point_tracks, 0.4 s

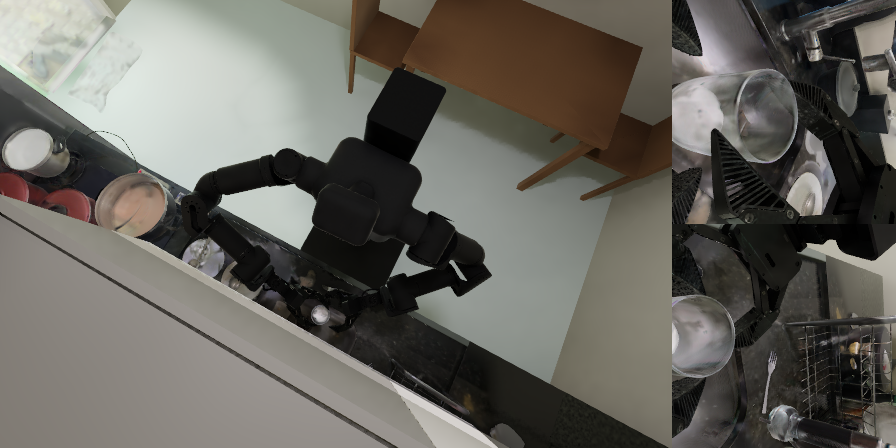R -50 351 1166, 67 63 38, -61 77 -19, 67. L -54 358 1220, -81 37 45, -29 -93 24, 95. Camera 1357, 0 -25 -97
0: (299.7, 300.1, 1.120)
1: (329.8, 307.8, 1.174)
2: (315.4, 327.0, 1.157)
10: (347.6, 307.5, 1.166)
11: (318.3, 300.7, 1.234)
12: (326.5, 329.8, 1.206)

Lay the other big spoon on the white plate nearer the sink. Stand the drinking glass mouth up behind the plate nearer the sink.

0: (284.3, 297.3, 1.125)
1: (309.8, 312.9, 1.172)
2: (300.9, 321.9, 1.164)
10: (358.6, 305.3, 1.146)
11: (327.9, 298.5, 1.211)
12: (336.6, 327.9, 1.186)
